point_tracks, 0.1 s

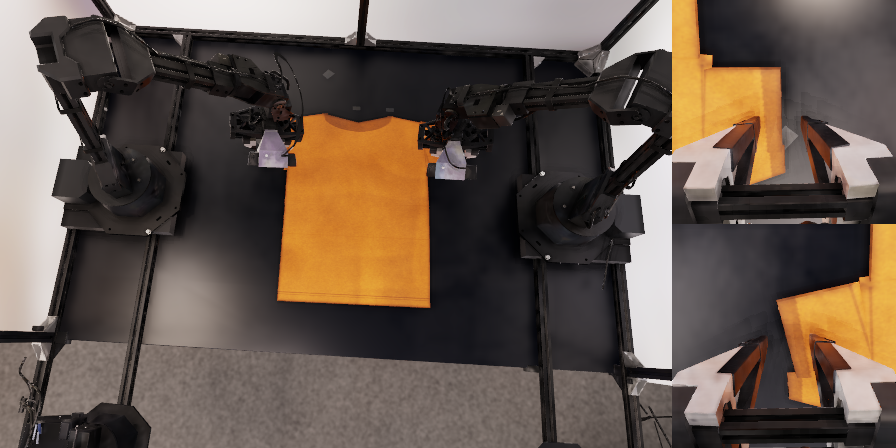R 265 -156 981, 22 29 93, -96 -8 26, 32. L -165 -177 981, -26 29 92, -96 1 -28, 32. Camera 928, 1 -26 -97
0: (454.2, 129.1, 0.870)
1: (464.5, 155.9, 0.975)
2: (441.0, 154.9, 0.988)
10: (270.1, 119.1, 0.871)
11: (251.9, 145.9, 0.974)
12: (274.9, 146.8, 0.989)

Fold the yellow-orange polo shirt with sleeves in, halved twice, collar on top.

0: (454.2, 129.0, 0.870)
1: (464.8, 155.9, 0.974)
2: (440.7, 154.9, 0.988)
10: (270.1, 119.2, 0.871)
11: (251.7, 145.8, 0.974)
12: (275.2, 146.8, 0.989)
